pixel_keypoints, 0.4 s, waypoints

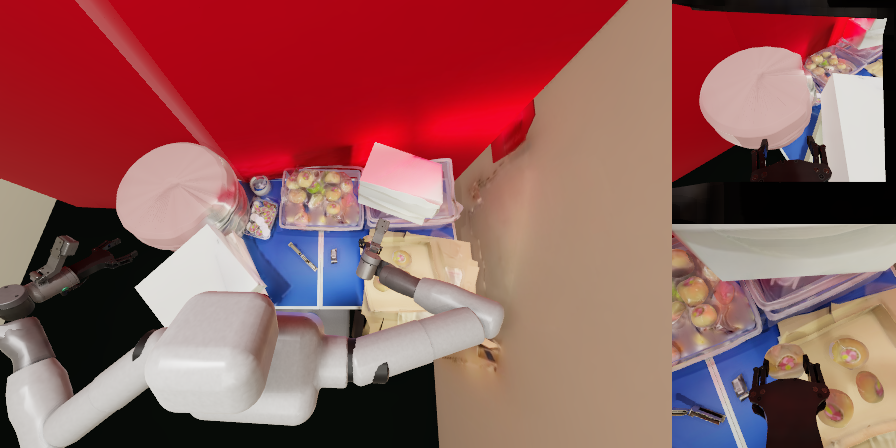R 145 81 1031, 17 -20 96, 93 35 -9, 59. L -696 79 812, 42 -46 78, 85 49 -16, 72. Camera 1126, -1 -31 -95

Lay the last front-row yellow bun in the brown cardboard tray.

R540561538535544534549553533
